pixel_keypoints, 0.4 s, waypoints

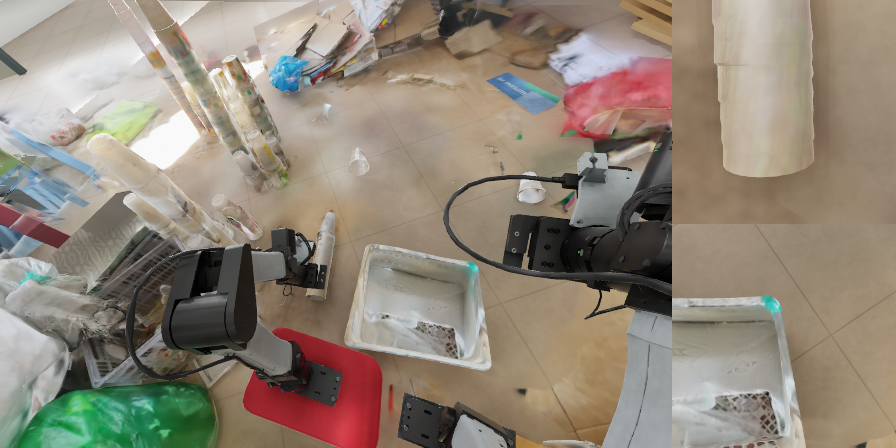R 299 32 369, 29 0 96, 94 15 -29, 98. L -86 161 815, 21 28 94, 97 5 -23, 98. Camera 948, -17 -49 -86

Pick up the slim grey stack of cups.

L471597681496602661465599654
